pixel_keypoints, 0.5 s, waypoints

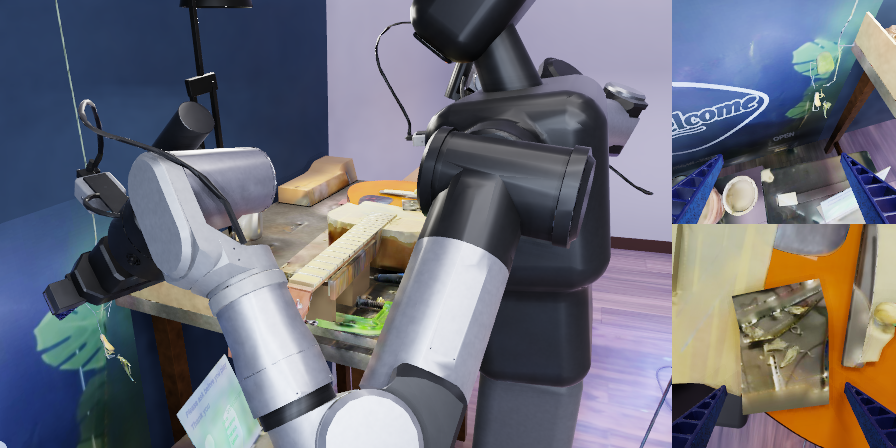R 236 -55 1233, -32 85 41, 26 -33 91, 100. L -290 91 680, -62 41 67, 63 -25 74, 103. Camera 502, 0 -94 -34

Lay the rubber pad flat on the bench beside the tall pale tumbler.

R626398503603478518605462488
